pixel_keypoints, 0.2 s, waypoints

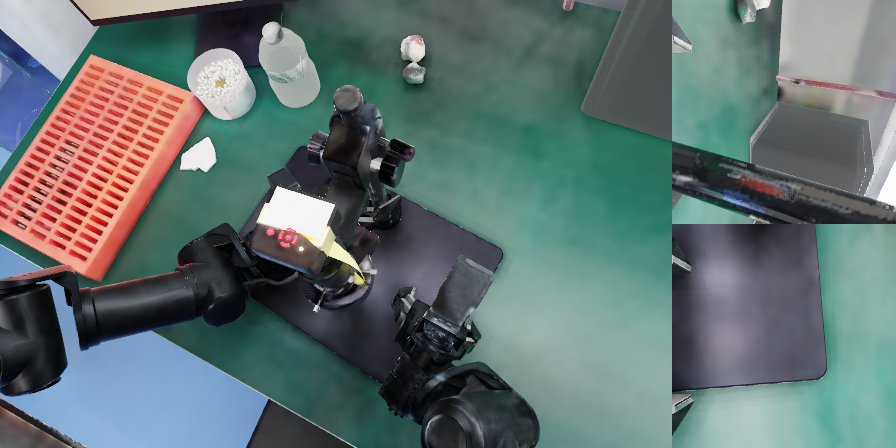R 152 129 818, 28 -18 94, 85 50 -16, 87. L 75 -65 854, 84 -52 14, 50 66 -56, 85. Camera 850, -19 -32 -93

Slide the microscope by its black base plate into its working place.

R591676500572604499631656500 L483499499566469502531410498
